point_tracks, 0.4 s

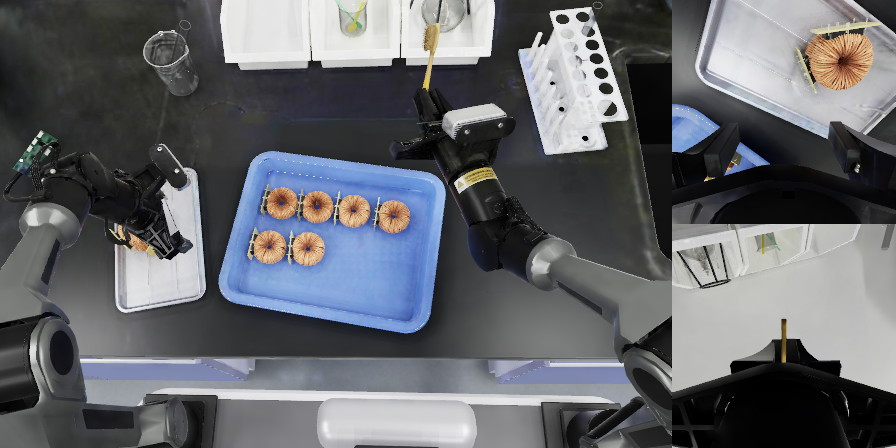R 126 -168 725, -32 -86 40, -93 21 -30, 4. L -265 -1 840, 21 23 95, -62 -72 31, 81. Camera 856, -7 -36 -93
0: (466.2, 172.6, 0.677)
1: (436.7, 98.7, 0.728)
2: (421.3, 101.2, 0.721)
10: (122.9, 203.2, 0.725)
11: (150.9, 200.7, 0.855)
12: (184.8, 247.2, 0.824)

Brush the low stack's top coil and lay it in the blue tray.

0: (437.0, 199.4, 0.696)
1: (400.6, 131.2, 0.752)
2: (388.6, 133.4, 0.744)
10: (87.8, 195.6, 0.724)
11: (118.6, 194.3, 0.853)
12: (157.1, 236.7, 0.824)
